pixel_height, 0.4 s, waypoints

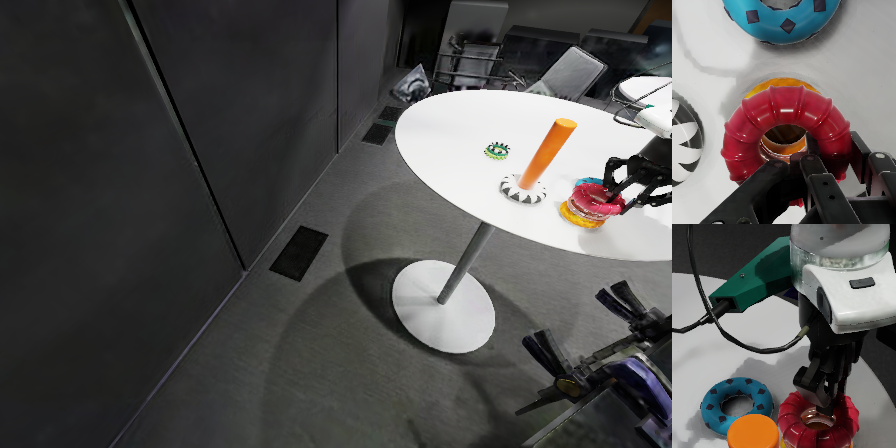R 605 390 421, -1 100 1, 67 1 -74, 27. Camera 452, 0 73 68, 100 0 0

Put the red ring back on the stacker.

R616206061500500499530
